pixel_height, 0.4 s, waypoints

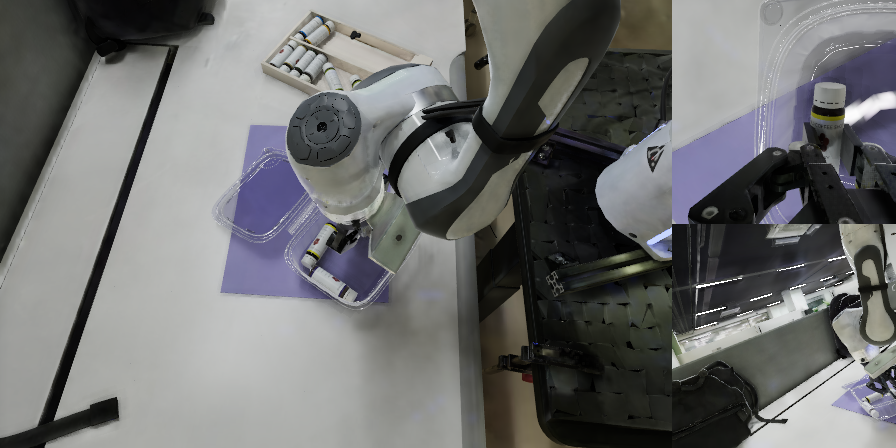R 38 646 320, 15 97 20, -56 26 -79, 22. Camera 668, -1 90 45, 100 1 0

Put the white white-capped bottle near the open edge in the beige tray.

R361204102501501500478
